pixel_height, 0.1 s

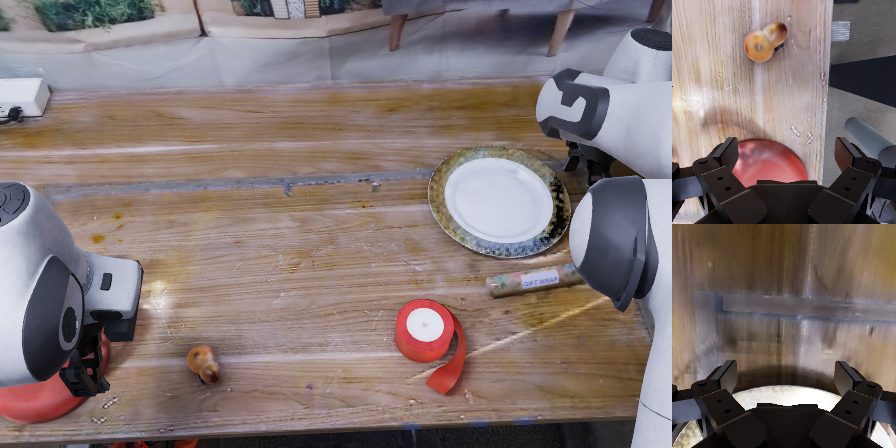R 443 869 691, -1 100 -1, 11 -1 -99, 85. L -303 755 320, 1 100 0, 5 0 -100, 85. Camera 899, 0 82 57, 100 0 0

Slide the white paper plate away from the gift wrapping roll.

R570192015500500500500 L107353143500500500500
